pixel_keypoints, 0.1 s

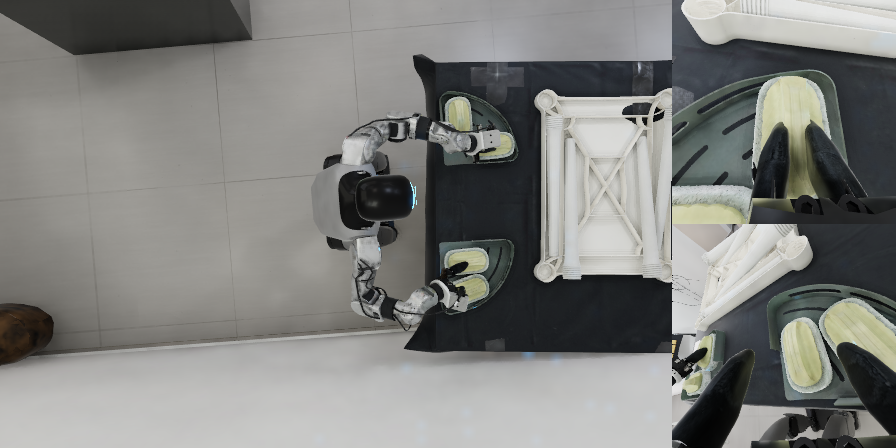R 372 157 1856, 78 -33 53, -2 83 55, 77. L 476 -240 1915, 78 -4 63, 10 99 -6, 12. Camera 1987, -4 2 -100

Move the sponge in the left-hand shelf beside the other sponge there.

R597603500627558499623601501 L629381503655397503653368504
